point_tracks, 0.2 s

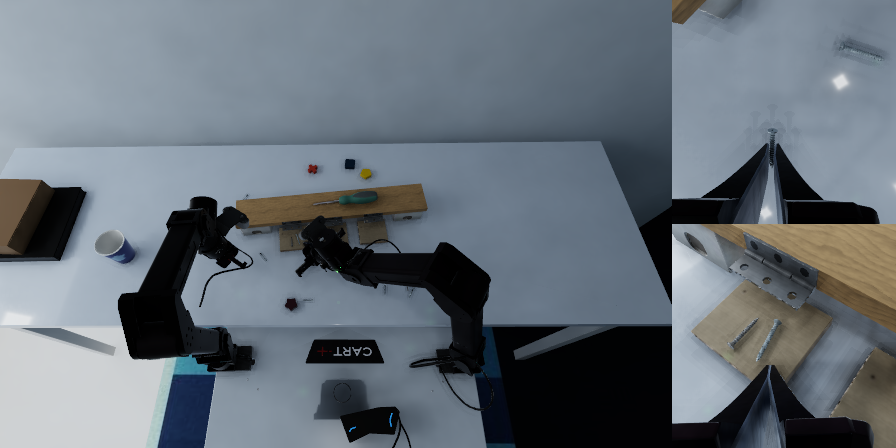R -82 59 1012, -58 -20 79, 70 -62 35, 1. L -289 94 976, 10 38 92, 82 49 -29, 4. Camera 933, -1 -49 -87
0: (331.0, 256.6, 0.917)
1: (304.1, 247.5, 1.008)
2: (309.5, 242.8, 1.015)
10: (210.5, 243.9, 0.865)
11: (232.3, 261.0, 0.972)
12: (225.7, 256.4, 0.979)

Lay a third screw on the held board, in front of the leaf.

0: (331.0, 256.6, 0.917)
1: (304.0, 247.7, 1.008)
2: (309.6, 242.6, 1.016)
10: (210.1, 243.6, 0.863)
11: (231.7, 260.0, 0.971)
12: (226.0, 256.0, 0.977)
